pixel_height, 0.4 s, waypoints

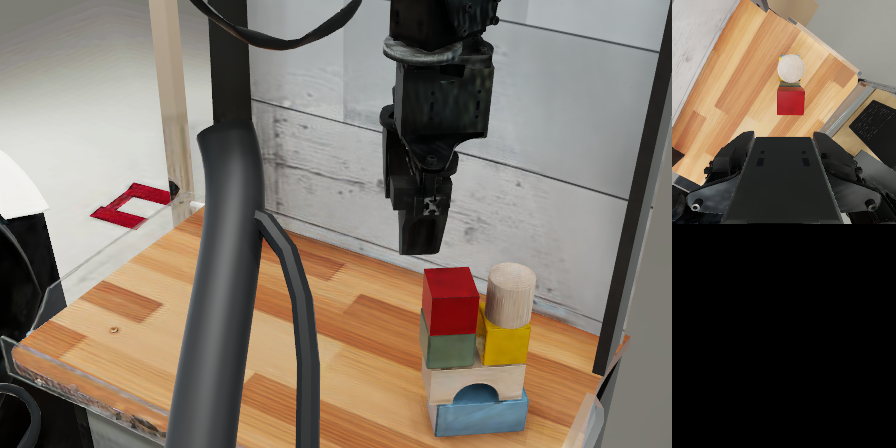R 44 268 434, 0 100 1, 9 1 -100, 55. Camera 436, 0 54 84, 100 0 0

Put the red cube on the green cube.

R409201171499500501501
